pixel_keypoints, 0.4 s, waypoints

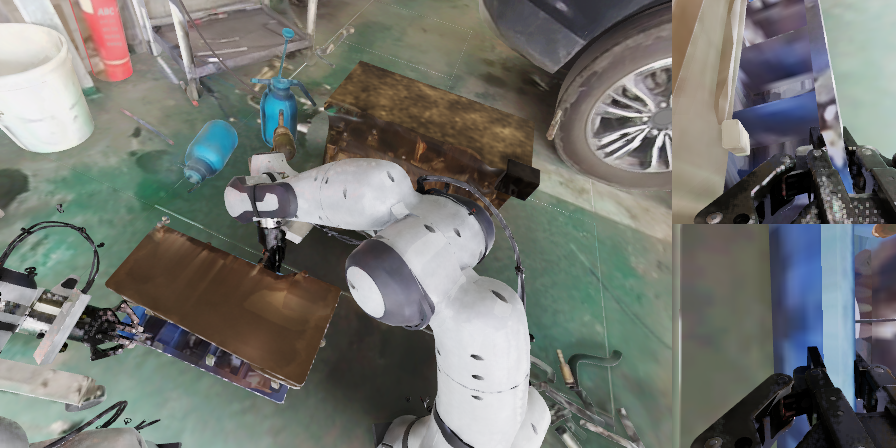R -170 150 901, -2 93 37, -23 36 -90, 22. L -445 268 760, 72 46 52, -37 89 -26, 16. Camera 920, 14 -58 -80

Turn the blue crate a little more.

R433514497438570488436577509 L252657482310681490314668485
